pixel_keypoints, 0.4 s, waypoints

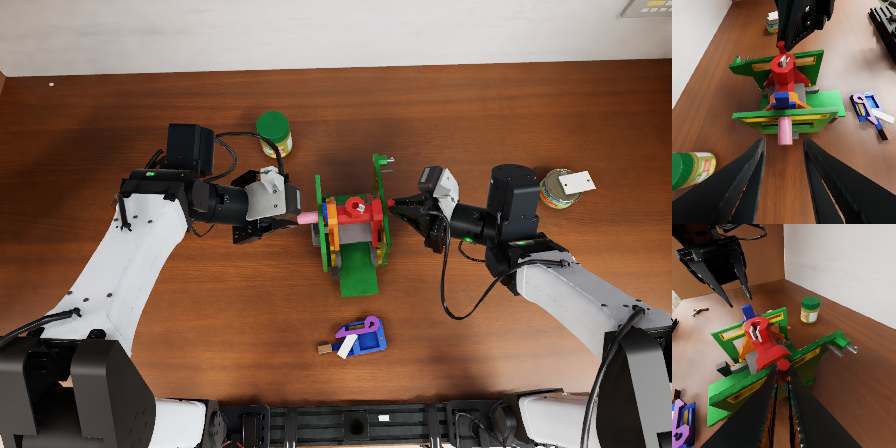R 104 -28 697, -87 -23 45, 42 -82 39, 11. L -74 -18 676, 74 8 67, 10 97 -23, 37. Camera 785, -1 -36 -93

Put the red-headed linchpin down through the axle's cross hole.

R632500501557492497566460505 L388471500456511499454457501
